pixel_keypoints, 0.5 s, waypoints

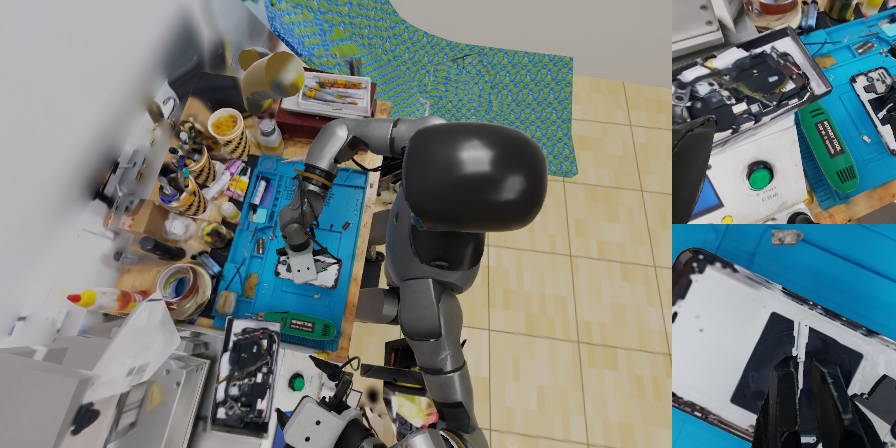R -69 108 757, 10 65 76, -97 22 -6, 8. L -56 244 467, -68 -25 69, 53 -82 23, 82. Camera 776, 0 -30 -96

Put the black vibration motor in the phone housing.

R462519487481563489462568488 L521831500481696500444791500
